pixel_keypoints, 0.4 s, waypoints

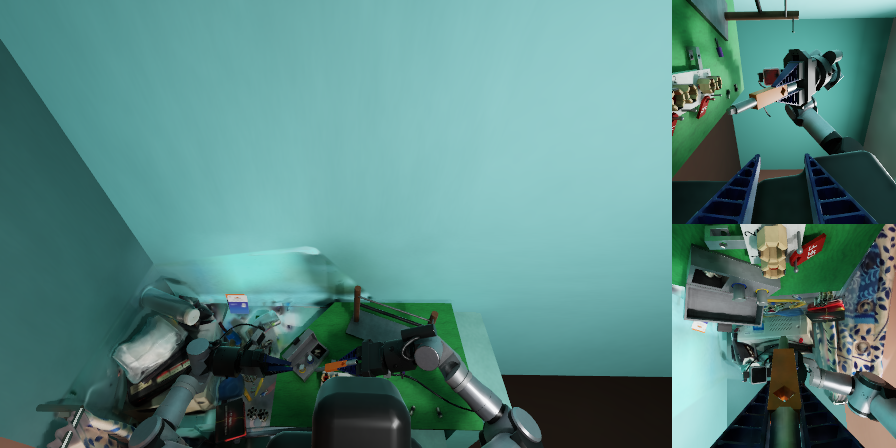R 15 442 1000, -84 35 42, -7 69 -72, 22. L -145 439 990, 100 0 -3, -2 -71 -71, 40. Camera 1267, -2 -71 -71

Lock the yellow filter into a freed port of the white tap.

R518692477497704497496714513 L415710500452704497455718503
